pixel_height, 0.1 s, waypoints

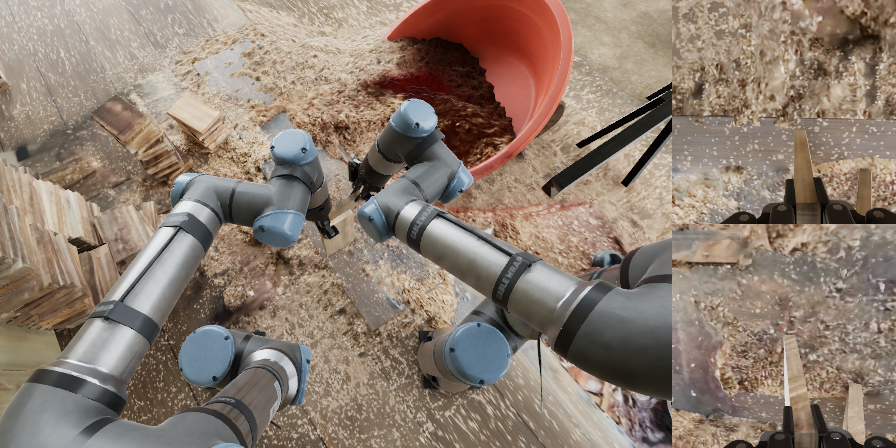R 41 783 432, -31 95 1, 56 19 -81, 15. L -42 781 330, 13 99 -8, -55 14 82, 16. Camera 949, -2 91 41, 100 2 0

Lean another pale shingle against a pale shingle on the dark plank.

R357195166499500500485 L330224161492499493484
